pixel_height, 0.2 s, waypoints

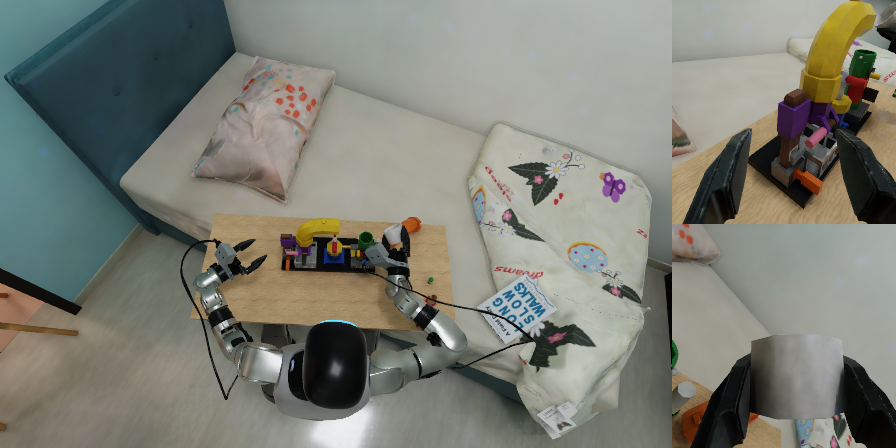R 187 914 482, 3 -9 100, 69 -72 -9, 54. L -208 964 447, 78 0 63, 63 0 -78, 60. Camera 1226, 2 87 48, 100 -2 0

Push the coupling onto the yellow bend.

R377228327512465462459 L258249262500500500501
